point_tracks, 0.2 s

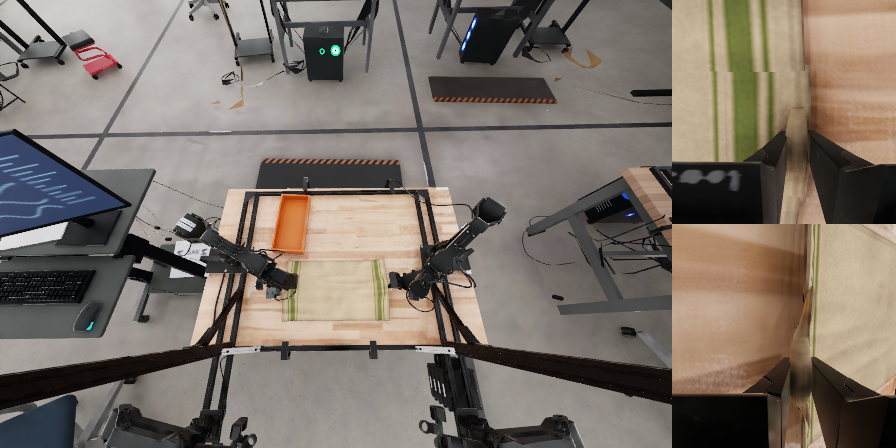R 240 268 947, -63 44 64, -77 -26 -58, 12. L -237 286 980, 17 61 77, -98 8 15, 12. Camera 1029, -2 -42 -91
0: (415.4, 278.1, 0.871)
1: (393.8, 286.3, 0.957)
2: (389.2, 285.6, 0.938)
10: (272.5, 276.5, 0.888)
11: (279.7, 288.1, 0.983)
12: (286.5, 287.8, 0.978)

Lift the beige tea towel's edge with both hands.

0: (415.7, 278.3, 0.876)
1: (393.4, 286.3, 0.959)
2: (389.9, 285.7, 0.945)
10: (272.1, 276.3, 0.888)
11: (280.1, 287.9, 0.983)
12: (285.3, 287.7, 0.979)
